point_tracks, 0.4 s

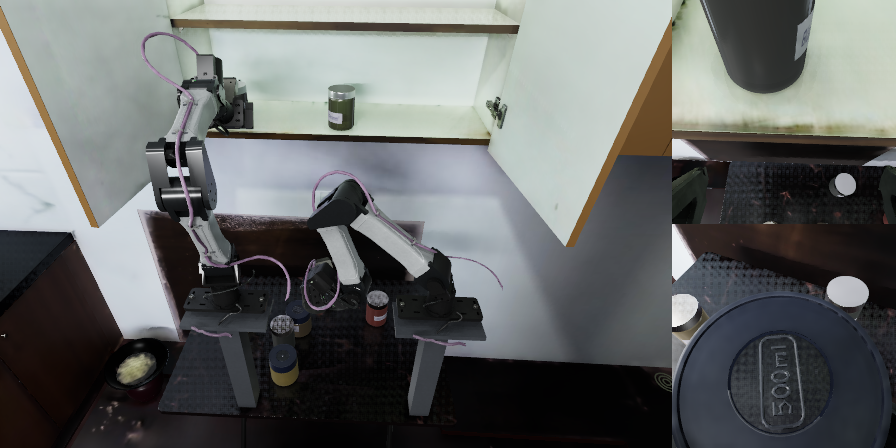R -53 200 1176, -35 4 93, 91 -19 36, 85. L -282 -280 1049, 2 -2 100, 100 -1 -2, 89. Camera 1141, 0 -81 -58
0: (332.3, 294.4, 1.064)
1: (302.6, 293.6, 1.157)
2: (334.5, 285.0, 1.194)
10: (218.5, 109.7, 0.929)
11: (252.8, 121.4, 1.048)
12: (213.2, 122.2, 1.051)

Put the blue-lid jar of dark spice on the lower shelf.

0: (335.3, 248.8, 1.003)
1: (314.5, 247.6, 1.111)
2: (335.8, 244.6, 1.127)
10: (226.1, 147.8, 0.961)
11: (260.7, 159.5, 1.076)
12: (222.8, 158.5, 1.085)
